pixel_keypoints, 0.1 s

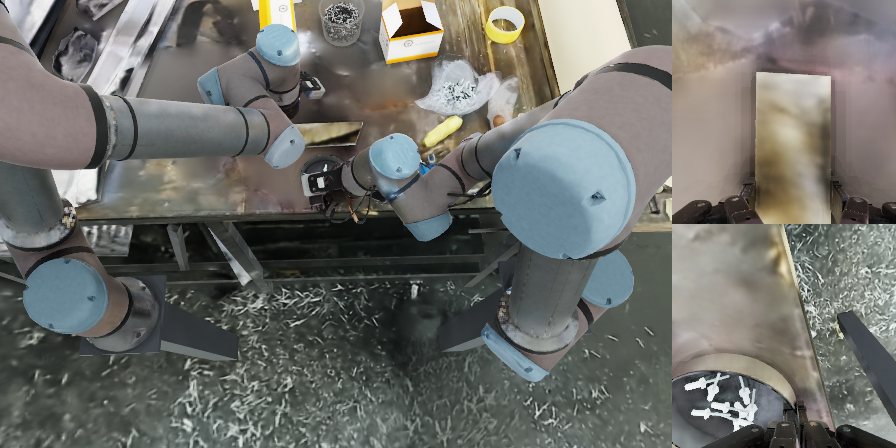R -39 -60 1011, -47 17 87, -27 91 -33, 4. L -125 -212 1080, -7 35 94, -4 -94 34, 62. Camera 951, -2 -34 -94

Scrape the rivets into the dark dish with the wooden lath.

R509442500486447504479475496 L446325500448340504449398496
